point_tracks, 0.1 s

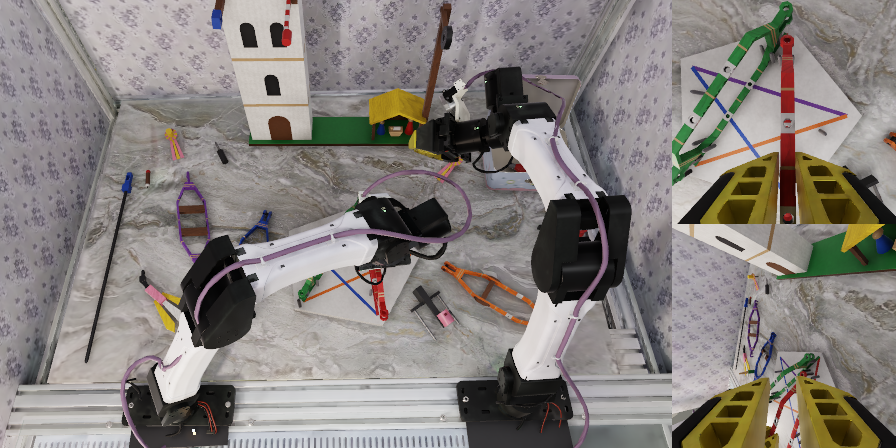R 156 -150 942, -80 6 59, 59 17 79, 18. L 72 50 930, -4 8 100, 99 -11 5, 10. Camera 953, -2 -49 -87
0: (478.3, 135.4, 0.870)
1: (412.5, 142.8, 0.926)
2: (421.8, 148.7, 0.957)
10: (382.6, 248.5, 0.811)
11: (381.7, 249.5, 0.931)
12: (366.2, 251.2, 0.929)

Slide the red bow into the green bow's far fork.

0: (478.3, 135.4, 0.870)
1: (412.6, 142.8, 0.927)
2: (421.8, 148.6, 0.956)
10: (382.1, 247.9, 0.808)
11: (379.3, 248.6, 0.928)
12: (368.8, 249.8, 0.927)
